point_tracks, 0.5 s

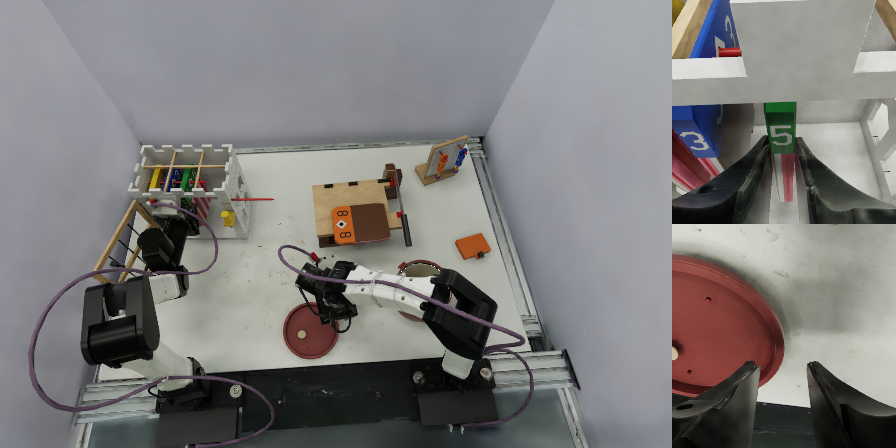R 3 240 951, -5 34 94, 97 -22 13, 34. L -393 -48 989, 2 -86 51, 100 2 -1, 14. Camera 995, -1 -49 -87
0: (339.6, 311.3, 0.839)
1: (327.0, 319.3, 0.948)
2: (347.0, 314.1, 0.955)
10: (179.2, 245.8, 0.928)
11: (196.1, 206.3, 0.989)
12: (183.6, 206.1, 0.990)

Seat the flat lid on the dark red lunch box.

0: (339.7, 311.4, 0.839)
1: (327.2, 319.5, 0.948)
2: (347.3, 314.3, 0.955)
10: (176.2, 245.7, 0.930)
11: (189.9, 206.2, 0.992)
12: (182.5, 206.2, 0.992)
